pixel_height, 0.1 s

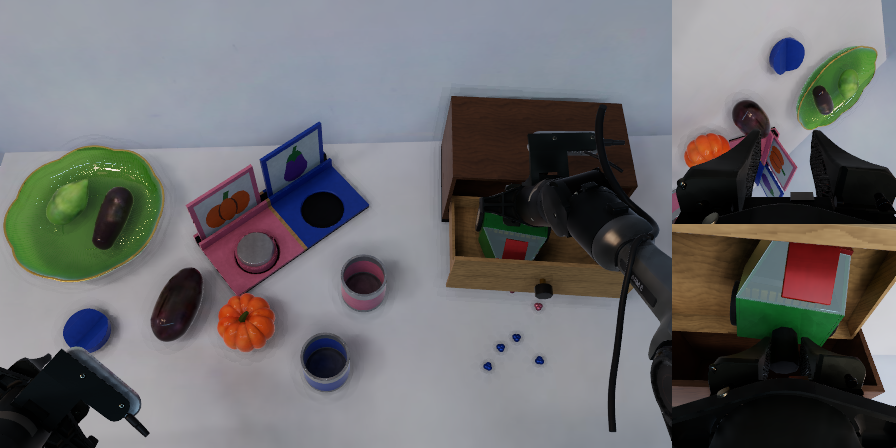R 247 747 453, 0 86 51, -100 0 0, 25. L -320 661 185, -12 76 63, -69 -53 50, 38. Camera 855, -2 87 49, 100 2 0

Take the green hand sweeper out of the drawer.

R526201127500489500483 L058378193500500500499
